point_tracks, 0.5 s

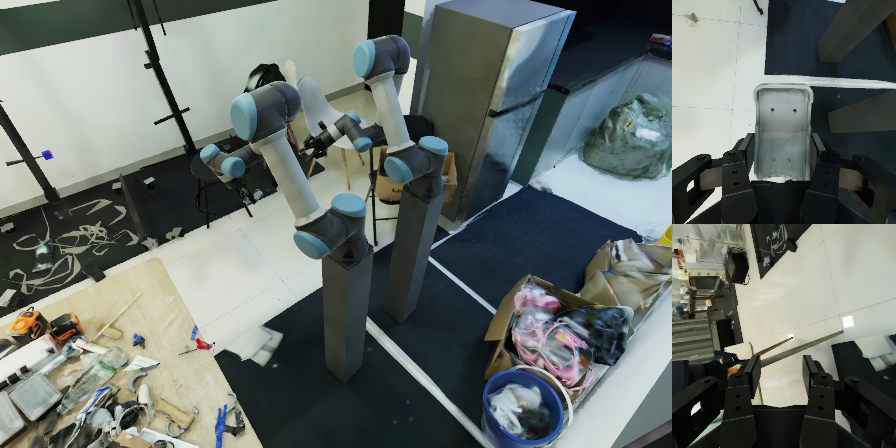R -146 -326 1792, -80 57 19, 52 50 70, 38. L -378 -113 1678, 39 56 73, 62 42 -66, 46. Camera 1265, 0 -72 -70
0: (325.4, 139.4, 1.769)
1: (301.5, 151.0, 1.771)
2: (308.6, 158.7, 1.812)
10: (234.4, 180.9, 1.590)
11: (253.9, 201.3, 1.656)
12: (246.7, 195.6, 1.699)

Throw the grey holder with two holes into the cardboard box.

0: (314.4, 148.8, 1.788)
1: (290.4, 159.5, 1.787)
2: (297.2, 167.1, 1.828)
10: (254.6, 163.5, 1.698)
11: (271.0, 181.3, 1.775)
12: (269.7, 178.2, 1.793)
